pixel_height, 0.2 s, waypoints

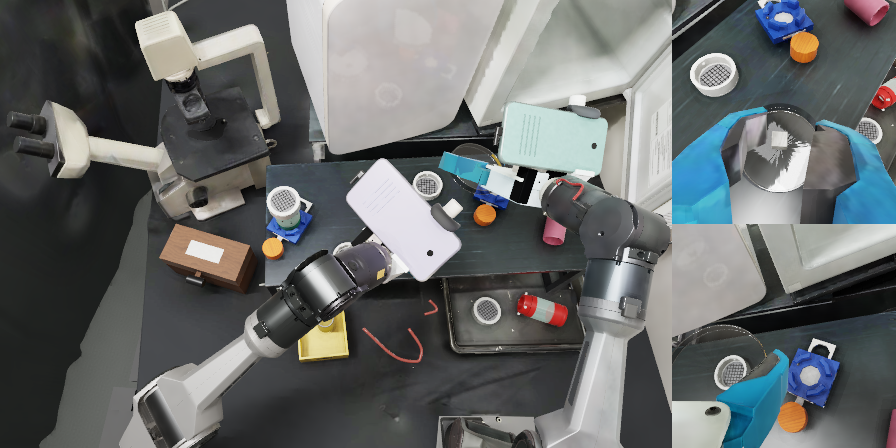R 229 624 374, -17 68 72, 97 23 0, 99. L 150 694 277, 59 66 46, 61 0 -79, 34. Camera 910, 0 92 40, 100 0 0

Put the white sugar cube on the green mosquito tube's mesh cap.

R477166286500500500494 L426237197499500501499
